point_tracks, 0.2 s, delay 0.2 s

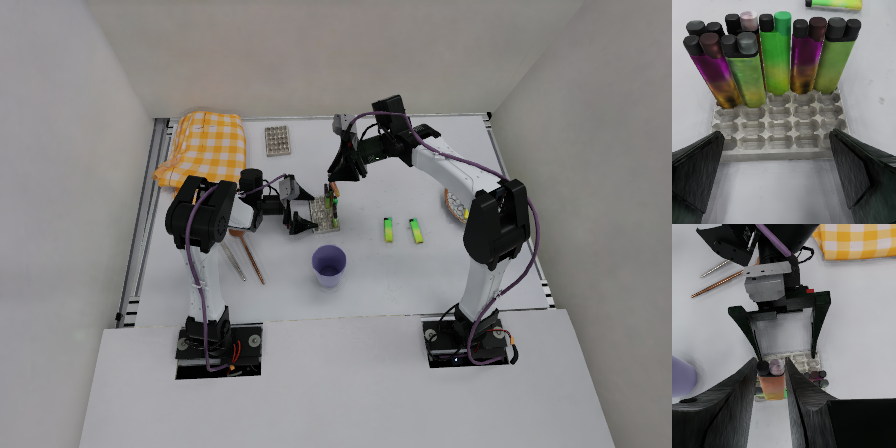R -11 -125 865, -93 25 26, -7 -84 54, 21. L -69 -40 1025, 97 -4 23, 14 88 -46, 90. Camera 917, 2 -47 -88
0: (378.3, 159.1, 0.835)
1: (332.1, 179.8, 0.854)
2: (330.9, 167.1, 0.876)
10: (271.1, 211.7, 0.998)
11: (314.7, 227.0, 1.000)
12: (310.6, 194.7, 1.051)

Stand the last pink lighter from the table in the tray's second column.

0: (365.1, 168.3, 0.867)
1: (320.3, 186.9, 0.879)
2: (318.5, 177.5, 0.892)
10: (271.3, 213.6, 1.002)
11: (314.7, 228.9, 1.007)
12: (310.3, 197.3, 1.059)
